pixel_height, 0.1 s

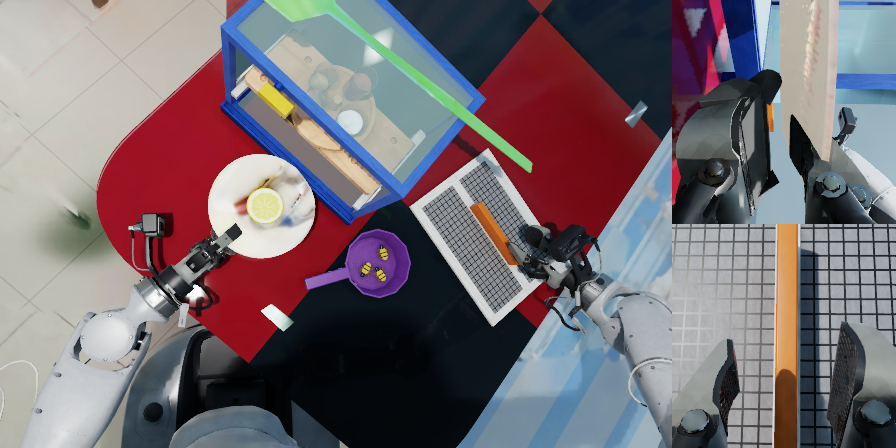R 560 756 60, -47 61 63, 80 0 60, 44. L -9 759 65, 73 3 68, 2 -100 2, 4. Camera 846, 22 97 11, 97 -22 0

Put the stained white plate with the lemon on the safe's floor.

R520239090500500500499 L240224085500497501496
